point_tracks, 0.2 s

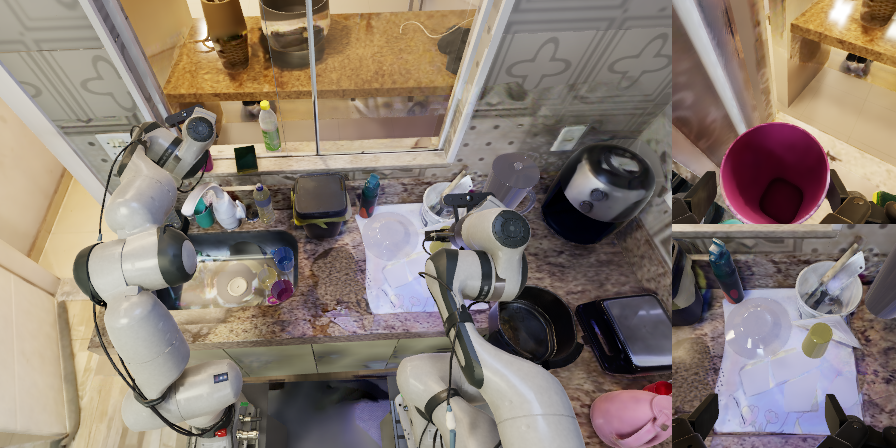R 304 32 1009, -2 6 100, 100 -4 2, 89. L -485 -270 1290, -38 -7 92, 83 -47 31, 89. Camera 1456, -1 -54 -84
0: (464.2, 234.4, 0.889)
1: (428.2, 236.6, 1.008)
2: (468.4, 235.1, 1.010)
10: (197.0, 141.5, 1.179)
11: (210.4, 139.8, 1.307)
12: (180.6, 152.5, 1.273)

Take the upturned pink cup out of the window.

10: (197.0, 141.1, 1.189)
11: (210.8, 138.7, 1.316)
12: (181.1, 151.3, 1.284)
